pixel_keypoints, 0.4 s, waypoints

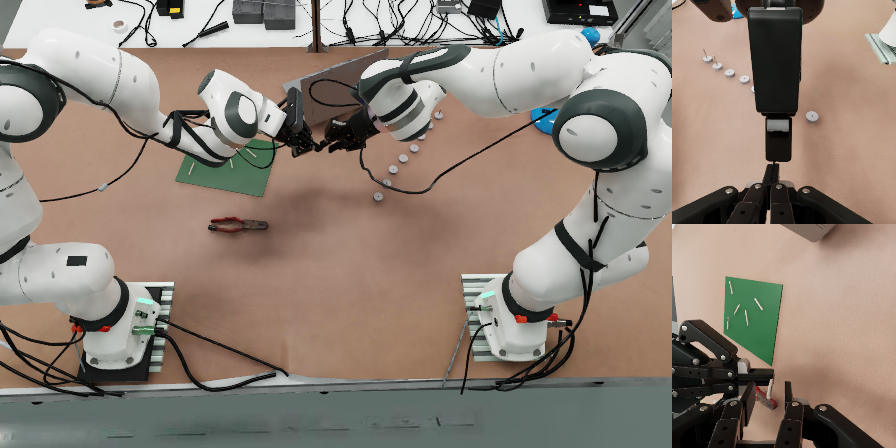R -23 -219 1076, -72 29 63, 69 29 66, 32. L -54 -217 1093, 70 29 66, 1 91 -41, 2. Camera 1076, 2 -40 -91

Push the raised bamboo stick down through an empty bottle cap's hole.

R525356498485377496500391501 L449360499481391501481385498
